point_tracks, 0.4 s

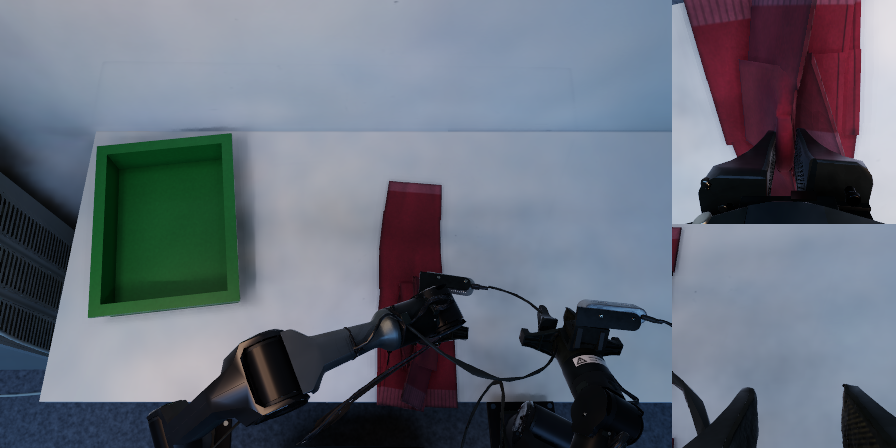R 357 146 868, 7 -41 91, 99 9 -4, 34. L 155 199 979, 4 34 94, -99 -14 9, 12. Camera 1063, 0 -36 -93
0: (581.9, 361.7, 0.759)
1: (539.6, 312.5, 0.869)
2: (573.2, 315.8, 0.867)
10: (428.9, 321.8, 0.866)
11: (412.3, 331.7, 0.981)
12: (429.6, 334.4, 0.978)

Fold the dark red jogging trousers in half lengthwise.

0: (581.8, 361.7, 0.759)
1: (539.5, 312.5, 0.869)
2: (573.3, 315.8, 0.867)
10: (433.4, 321.0, 0.856)
11: (420.8, 329.8, 0.971)
12: (431.9, 331.5, 0.969)
